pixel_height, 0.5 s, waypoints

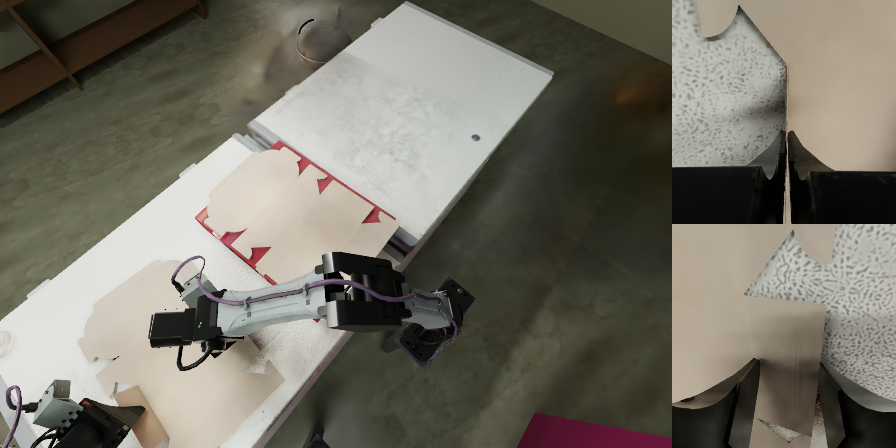R -236 758 85, -29 94 20, 73 7 68, 47. L -401 741 -67, -2 83 55, 66 -40 63, 2. Camera 777, 0 91 42, 100 0 0

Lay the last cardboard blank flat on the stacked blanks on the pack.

R224334055478500522474 L134411041502499500498
